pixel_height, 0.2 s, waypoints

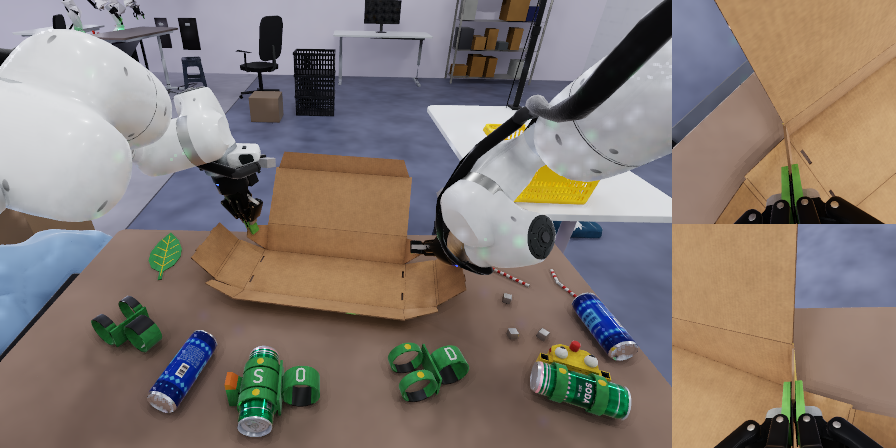R 200 525 715, -34 58 74, 94 23 25, 5. L -202 520 791, 27 96 -1, 80 -23 -55, 4. Camera 595, 1 54 84, 100 -1 0

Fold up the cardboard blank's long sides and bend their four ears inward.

R417249071500499500517 L252228075500500500497
